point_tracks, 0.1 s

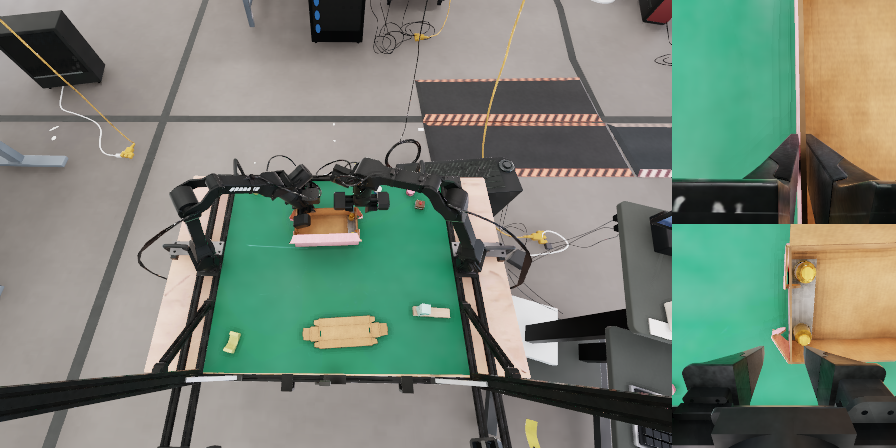R 85 -47 1046, 0 41 91, -100 0 0, 40. L -88 -52 1099, 48 33 81, 2 92 -38, 3. Camera 1027, -1 -41 -91
0: (362.4, 194.0, 0.936)
1: (368.0, 210.9, 1.046)
2: (351.3, 210.9, 1.046)
10: (293.9, 197.4, 1.001)
11: (312.7, 213.0, 1.094)
12: (312.8, 207.5, 1.103)

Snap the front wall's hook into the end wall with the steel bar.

0: (361.6, 193.2, 0.955)
1: (367.3, 209.8, 1.064)
2: (350.6, 209.9, 1.064)
10: (293.7, 197.9, 1.003)
11: (312.3, 213.0, 1.097)
12: (312.3, 208.2, 1.105)
